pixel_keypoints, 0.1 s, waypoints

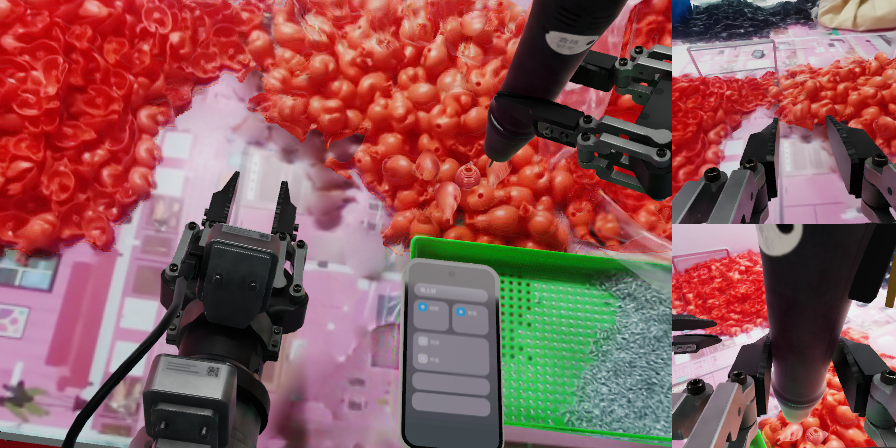R 121 -90 598, -81 -33 49, 54 -74 40, 38. L -55 -25 667, 9 -69 71, 99 16 3, 30. Camera 704, 10 -42 -90

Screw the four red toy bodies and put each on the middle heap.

R869371502683308516698276491 L393641500461458500386440500
